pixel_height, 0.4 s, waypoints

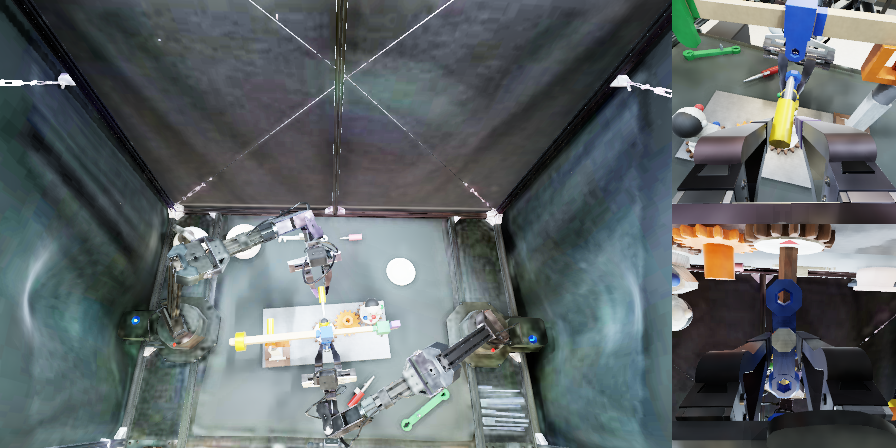R -5 1149 174, -9 17 98, -99 4 -10, 17. L -22 1055 308, 20 52 -83, -96 -7 -27, 17. Camera 1256, 2 90 45, 100 -2 0

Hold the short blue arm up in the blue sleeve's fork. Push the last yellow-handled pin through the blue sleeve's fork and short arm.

R327344126500500504483 L321293211501500497483
